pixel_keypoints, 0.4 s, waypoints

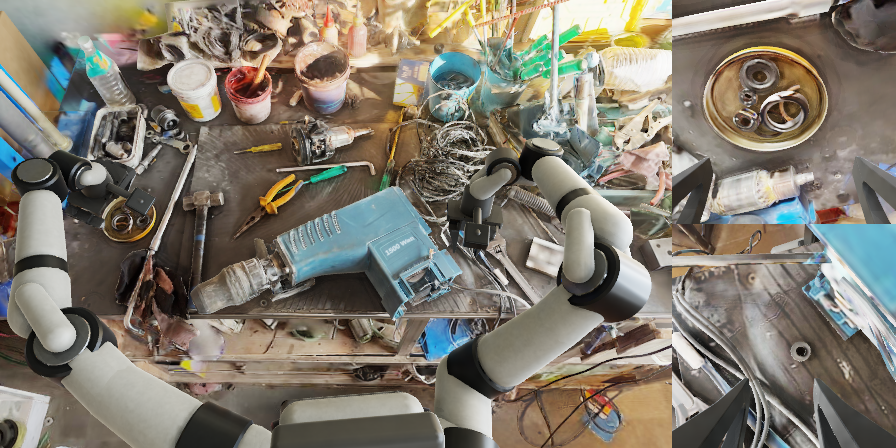R 263 50 926, -4 83 55, -98 -15 16, 40. L -463 -38 943, -15 40 90, -35 83 -43, 89. Camera 906, -2 -45 -89

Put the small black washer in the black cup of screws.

R635456510635537507613533502 L258430500261508499293440502
